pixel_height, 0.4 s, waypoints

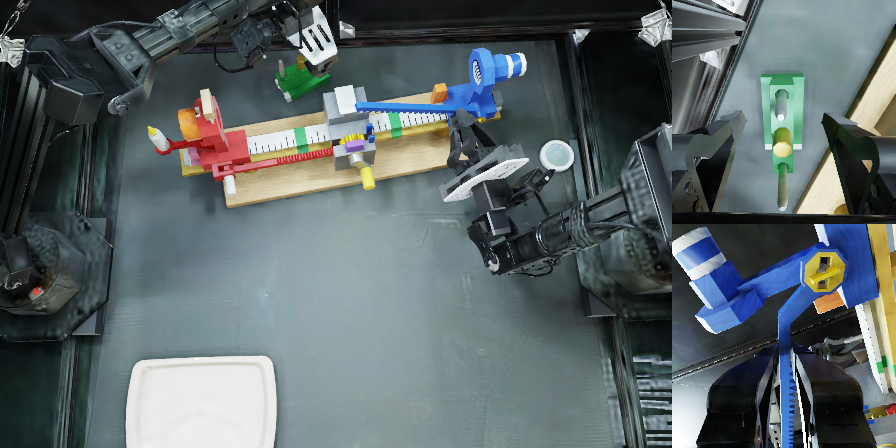R 180 737 371, -23 -3 97, -40 91 -7, 9. L -45 817 523, 1 100 1, 50 0 -86, 62. Camera 885, 0 96 27, 100 0 0

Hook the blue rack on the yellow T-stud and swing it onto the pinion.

R452120138504501477491 L310057069500501500501
